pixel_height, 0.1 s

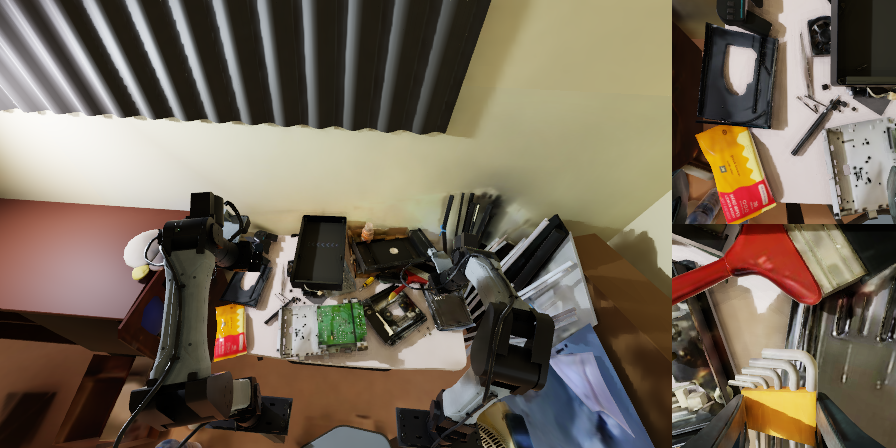R 336 757 435, -12 96 25, 96 5 29, 34. L -230 562 395, 5 90 43, 100 -3 -6, 98. Camera 853, 2 73 69, 100 -2 0

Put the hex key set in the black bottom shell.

R418268126504505503486 L241261291
